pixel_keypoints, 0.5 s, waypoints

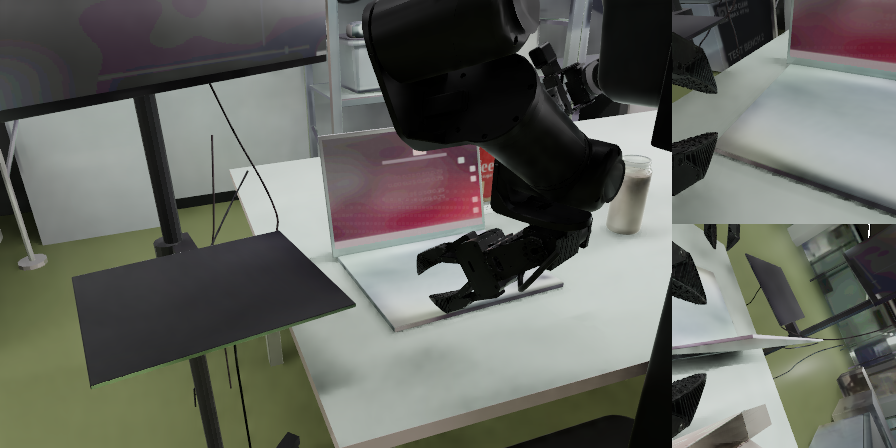R 355 -210 1184, -86 45 -24, -27 0 96, 65. L 143 97 844, -48 31 82, 43 90 -9, 38. Camera 542, -5 -91 -42

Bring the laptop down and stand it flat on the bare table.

R699328500670355497647364503 L614543402574598421558539424
